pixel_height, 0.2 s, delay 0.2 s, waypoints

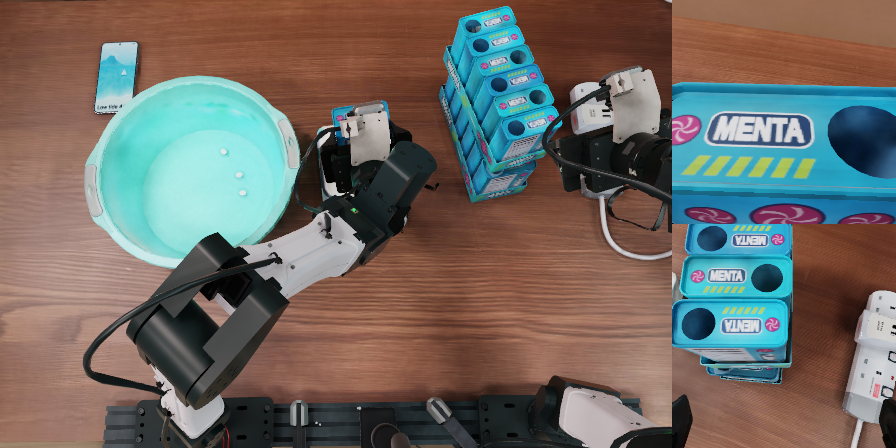R 311 666 321, -18 78 60, 96 0 29, 88. L 27 775 389, -11 43 89, 99 -6 15, 80. Camera 903, -2 95 30, 100 2 0

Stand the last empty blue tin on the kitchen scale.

R588141238501501501501 L360134118510493508459
